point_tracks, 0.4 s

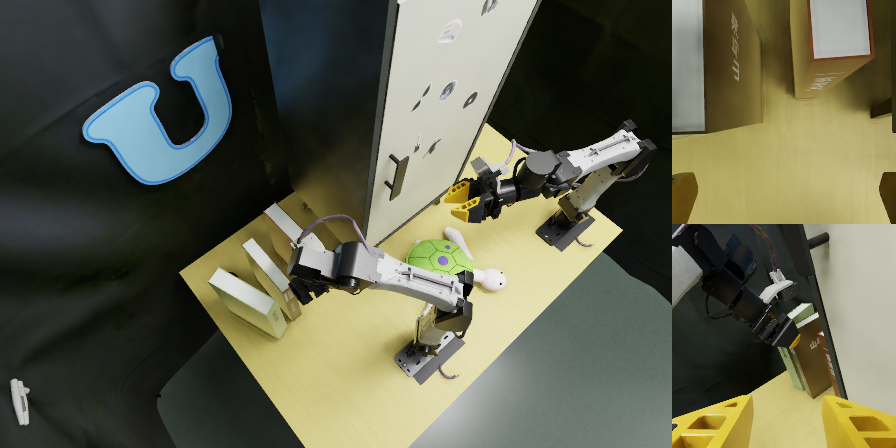R 259 -42 965, -97 24 -6, -21 -68 70, 34. L -44 117 1020, -30 9 95, 77 -57 29, 94. Camera 1264, 0 -45 -89
0: (504.6, 192.3, 0.972)
1: (458.2, 213.0, 0.946)
2: (448.4, 197.0, 0.984)
10: (331.8, 274.9, 0.906)
11: (335.8, 259.5, 1.037)
12: (297.7, 288.7, 1.003)

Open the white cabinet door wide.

0: (477.2, 181.4, 0.966)
1: (436.4, 196.9, 0.910)
2: (425.8, 177.2, 0.938)
10: (331.8, 274.9, 0.906)
11: (335.8, 259.4, 1.037)
12: (297.7, 288.7, 1.003)
